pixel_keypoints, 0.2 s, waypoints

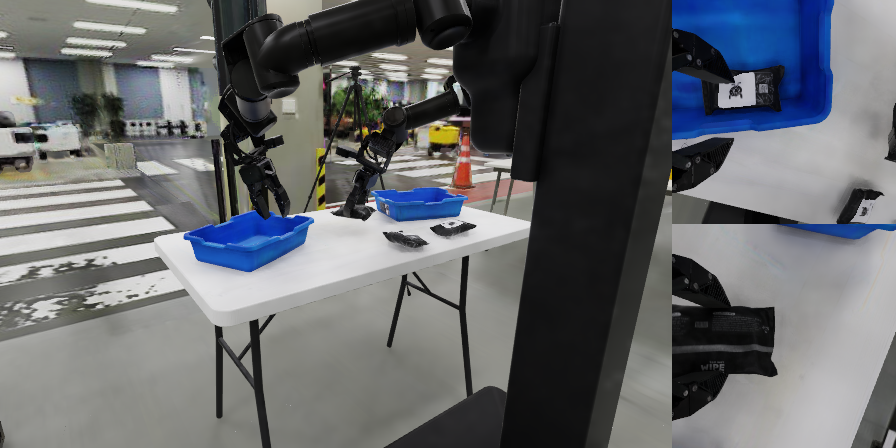R 53 -36 1378, -32 84 43, 48 -25 84, 68. L -165 -23 1131, 33 88 34, 81 -8 -58, 64. Camera 403, 0 -96 -27

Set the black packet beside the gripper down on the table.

R528437500513487513518482488 L415430509448484504420493512
